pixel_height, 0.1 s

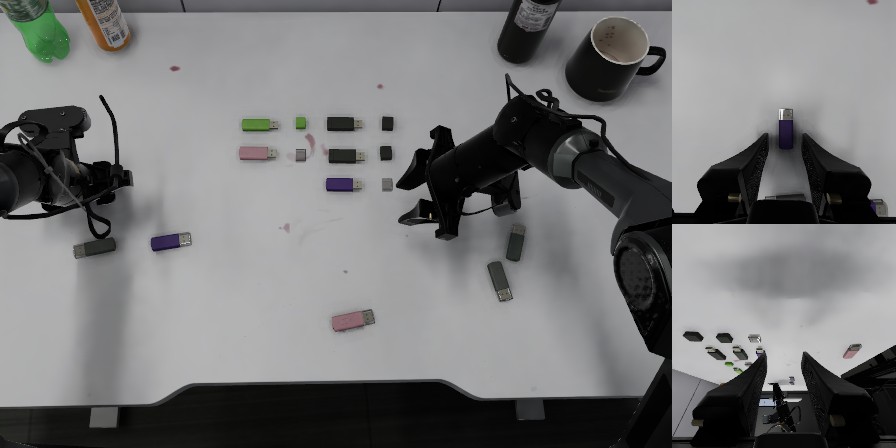R 112 794 347, -50 87 0, -1 -1 -100, 42. L -320 833 379, -5 94 34, 99 0 14, 42. Camera 852, 2 93 37, 100 -2 0

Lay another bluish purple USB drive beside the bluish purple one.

R410202058500500500501 L093191011500500499499
